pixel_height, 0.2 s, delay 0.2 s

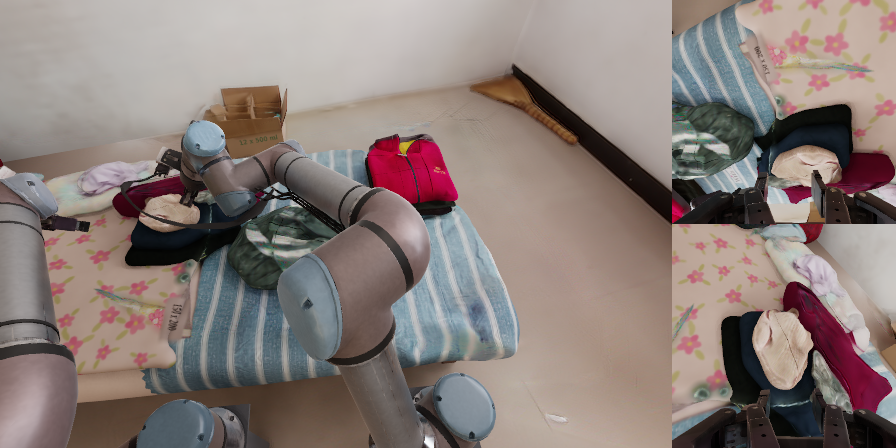R -415 655 644, -47 83 31, 21 -23 95, 45. L -593 563 461, 30 83 47, -94 18 28, 45. Camera 901, -2 78 63, 100 2 0

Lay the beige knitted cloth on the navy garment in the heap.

R197193259501500500500 L076225338500500500501
